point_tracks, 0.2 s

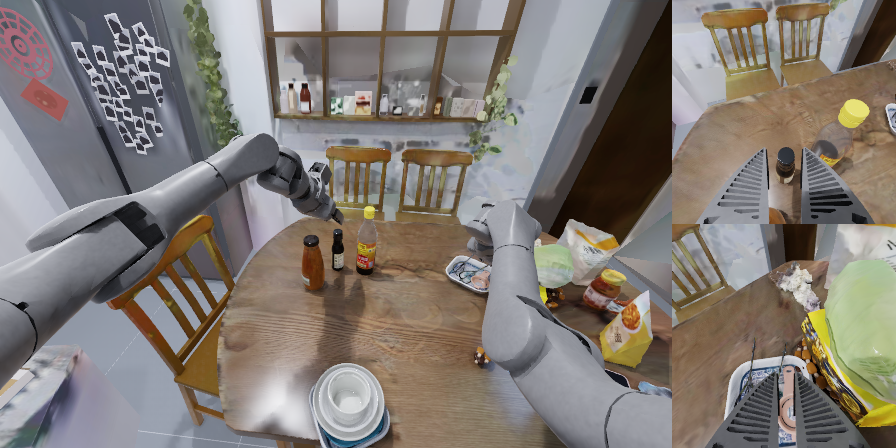R 494 120 880, 44 38 81, 65 49 -58, 19. L -8 -15 850, 31 29 90, 89 23 -38, 45. Base. Camera 671, 0 -84 -54
0: (488.8, 249.7, 0.783)
1: (482.2, 257.5, 0.892)
2: (494.1, 264.4, 0.869)
10: (319.1, 205.9, 0.742)
11: (342.6, 221.5, 0.838)
12: (324.3, 216.9, 0.863)
base: (0.000, 0.000, 0.000)

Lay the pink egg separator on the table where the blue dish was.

0: (488.9, 252.4, 0.789)
1: (482.1, 259.6, 0.899)
2: (494.5, 266.8, 0.875)
10: (319.2, 206.0, 0.741)
11: (342.9, 221.6, 0.838)
12: (324.1, 216.9, 0.863)
